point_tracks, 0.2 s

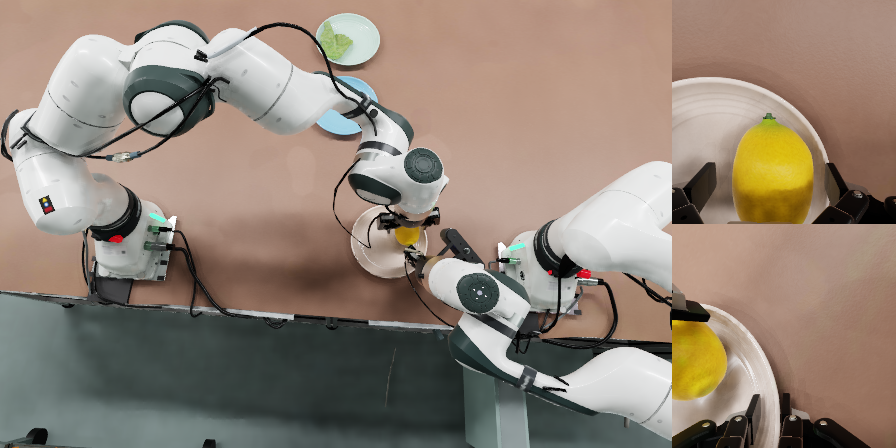R 203 104 1024, -10 -4 99, 66 75 10, 23. L 182 12 1038, 8 32 94, 99 -9 -5, 88. Camera 1026, 1 -31 -95
0: (431.1, 271.7, 0.905)
1: (409.8, 258.3, 1.022)
2: (420.5, 270.6, 1.026)
10: (410.4, 212.7, 0.925)
11: (426.8, 227.0, 1.035)
12: (385.0, 230.6, 1.041)

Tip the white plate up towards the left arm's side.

0: (430.1, 270.3, 0.907)
1: (409.2, 257.7, 1.025)
2: (420.0, 269.6, 1.028)
10: (410.6, 212.7, 0.925)
11: (427.7, 226.9, 1.034)
12: (385.8, 230.8, 1.041)
